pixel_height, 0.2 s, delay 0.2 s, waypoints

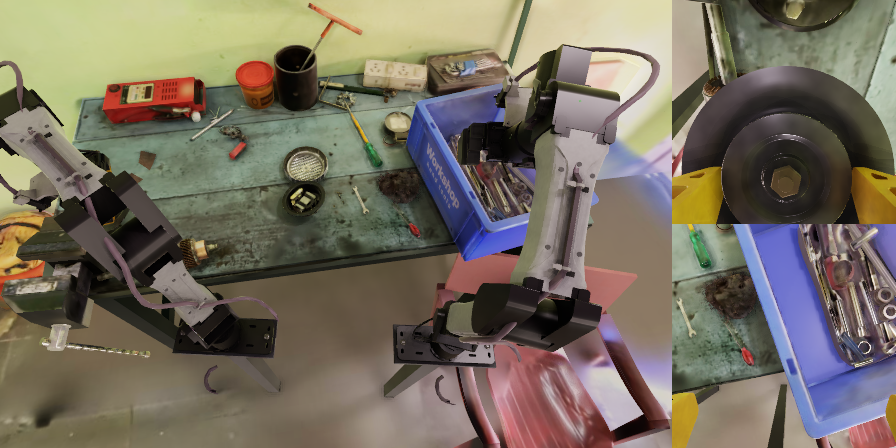R 292 540 446, 1 88 47, 100 1 -5, 94. L -432 640 406, 3 100 7, -26 -6 96, 64. Camera 846, 1 87 49, 100 -1 0

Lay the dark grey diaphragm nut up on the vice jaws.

R496155306 L071212220489477518459
